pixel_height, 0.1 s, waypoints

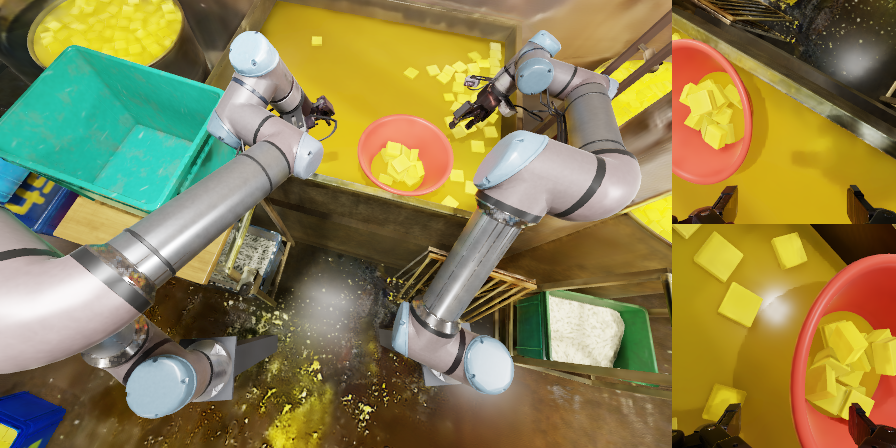R 457 771 646, -37 92 -13, -87 -40 -30, 87. L -46 622 508, 30 92 25, -91 35 -20, 88. Camera 953, 2 94 34, 100 -3 0

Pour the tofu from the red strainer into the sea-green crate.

R458128182501501500500 L343144246490497494500
